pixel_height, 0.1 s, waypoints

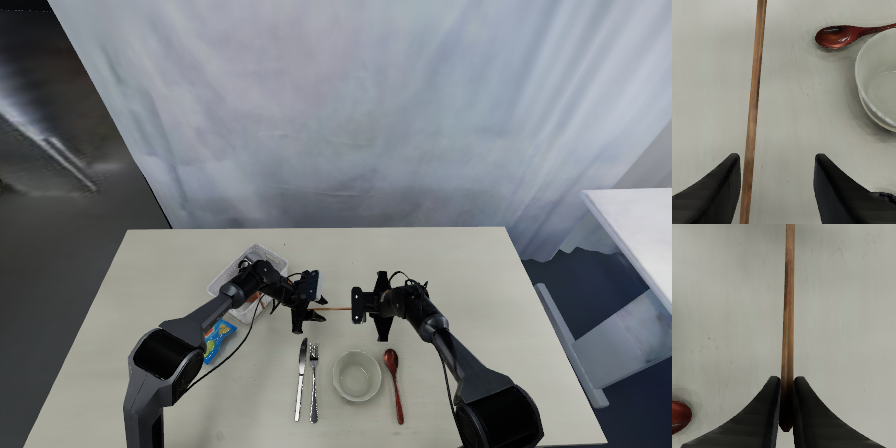R 118 802 414, -21 91 36, 2 -37 93, 6. L -13 828 419, 68 73 1, -9 9 -99, 39. Camera 955, 2 75 66, 100 -3 0

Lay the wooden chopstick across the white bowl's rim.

R375313139496500500494 L326310124501505498501
